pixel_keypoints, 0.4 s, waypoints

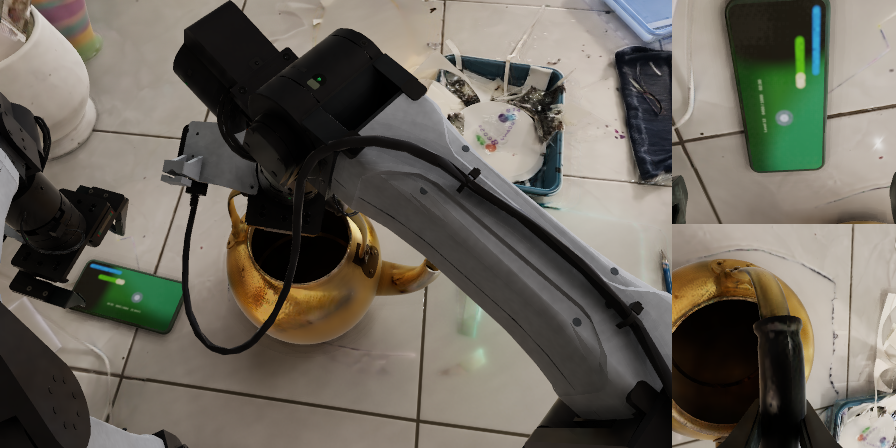R -52 -35 528, -16 11 98, 14 -98 13, 17. L -304 50 645, 3 48 88, 30 -84 45, 98. Camera 700, -3 -47 -88

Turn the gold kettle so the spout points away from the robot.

R461415503462474507448432500 L211492508283502507237625506
